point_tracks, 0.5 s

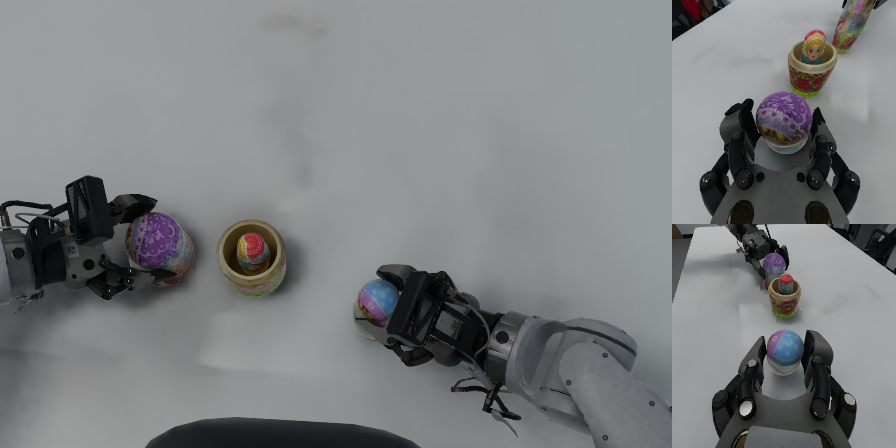R 41 82 1179, -85 -28 44, 41 -89 22, 51. L -202 20 1247, 90 -16 41, 28 93 -26, 72. Camera 1240, 0 -31 -95
0: (474.1, 335.4, 1.126)
1: (360.4, 329.1, 1.172)
2: (386.4, 270.4, 1.187)
10: (54.2, 259.5, 1.198)
11: (168.9, 279.2, 1.236)
12: (150.0, 204.9, 1.259)

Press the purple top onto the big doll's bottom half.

0: (473.9, 336.2, 1.126)
1: (364.1, 321.4, 1.174)
2: (382.5, 279.7, 1.185)
10: (39.8, 244.1, 1.140)
11: (158.1, 255.3, 1.180)
12: (143.5, 197.3, 1.198)
